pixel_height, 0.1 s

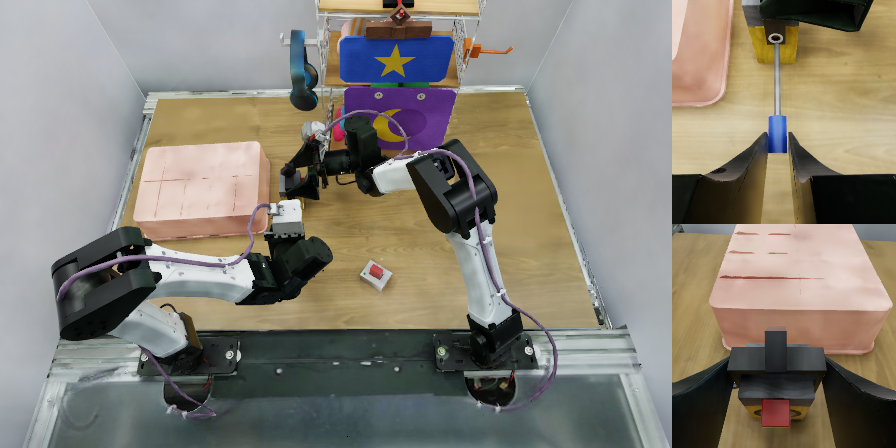R -125 760 550, -99 10 -6, -6 -1 100, 72. L -117 795 408, -5 42 91, 100 -1 6, 16. Camera 861, -2 87 49, 100 2 0

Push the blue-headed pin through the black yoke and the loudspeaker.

R290178101500500500459 L292238068500499501484
